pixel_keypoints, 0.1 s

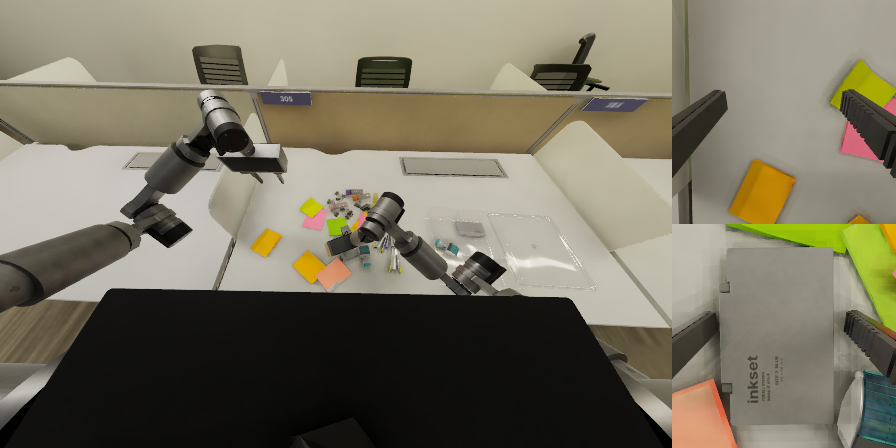R 31 77 690, -14 20 97, 93 -32 20, 77. L -223 -149 649, 1 23 97, 100 2 -1, 68. Base. Head 0 58. Camera 637, 0 -54 -84

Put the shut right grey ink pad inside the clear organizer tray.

R516526501497537502519526499 L422407500450436500422435500 B500500500 E500499
